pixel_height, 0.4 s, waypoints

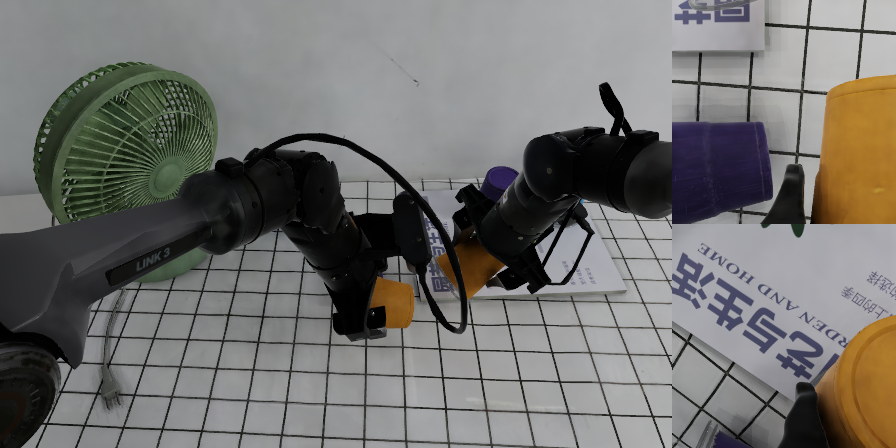R 169 509 392, -15 96 24, 51 28 -81, 59. L 29 483 314, 34 93 11, 5 10 -99, 67. Camera 584, -2 74 67, 100 3 0

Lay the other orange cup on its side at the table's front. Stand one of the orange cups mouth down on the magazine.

R458204088529478452483 L409377068495487496475
